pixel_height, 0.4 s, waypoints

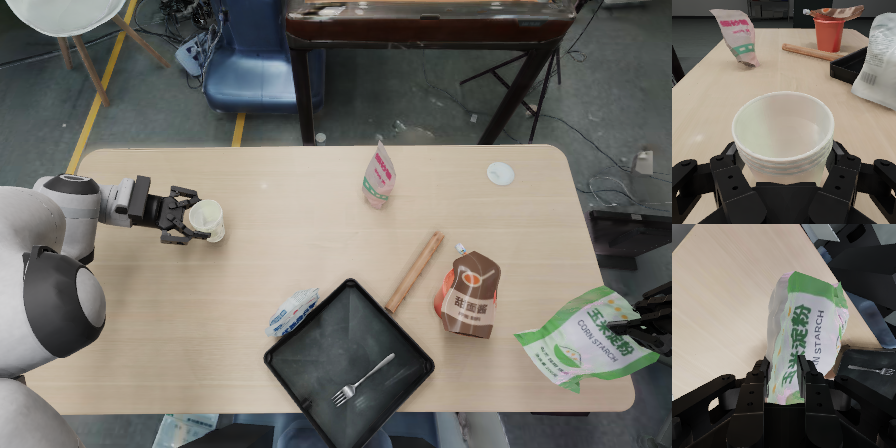R 457 602 85, -23 97 3, -65 -13 -75, 22. L -310 807 348, 91 41 -1, -1 0 -100, 66. Camera 903, 0 92 39, 100 0 0

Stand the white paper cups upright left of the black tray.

R580327200503498499478 L198262092500500500501
